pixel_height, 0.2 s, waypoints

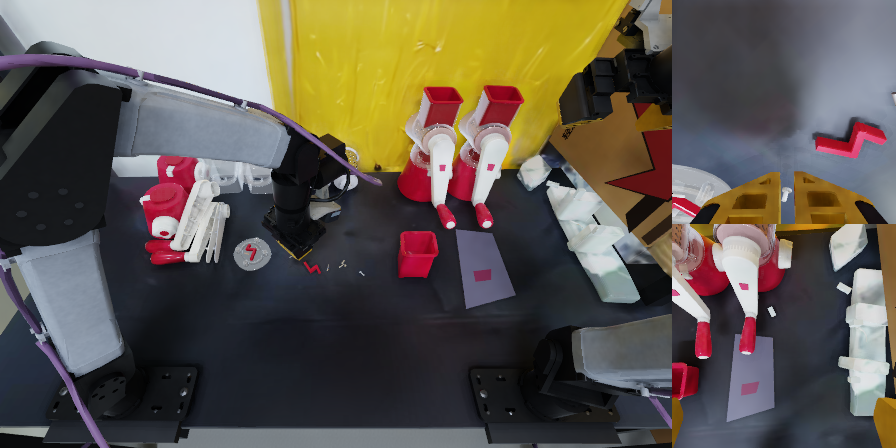R 363 228 362, 2 90 43, 100 0 -4, 93. L -73 490 327, -4 100 -5, 75 0 -67, 2. Camera 526, 1 78 63, 100 -1 0

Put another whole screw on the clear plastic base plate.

R607120299 L275240059505506495498
